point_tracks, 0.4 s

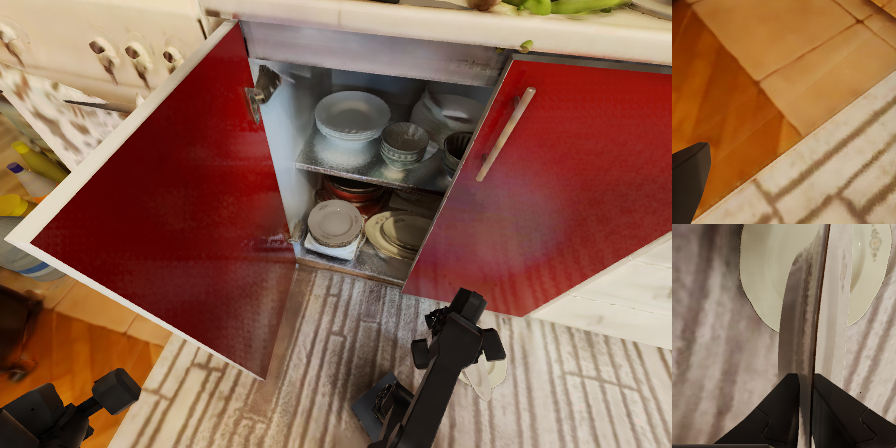R 295 316 663, 44 53 73, 90 -29 -33, 3. L -445 300 488, -45 -12 88, 80 -49 35, 86. Camera 856, 0 -58 -81
0: (452.5, 345.6, 0.575)
1: (454.0, 356.6, 0.666)
2: (464.0, 355.3, 0.659)
10: (53.7, 451.0, 0.382)
11: (116.4, 373.5, 0.507)
12: (49.3, 415.6, 0.470)

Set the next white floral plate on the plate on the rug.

0: (453.8, 347.2, 0.576)
1: (455.8, 358.8, 0.666)
2: (464.7, 358.0, 0.659)
10: (53.8, 451.0, 0.382)
11: (116.3, 373.5, 0.507)
12: (49.2, 415.6, 0.470)
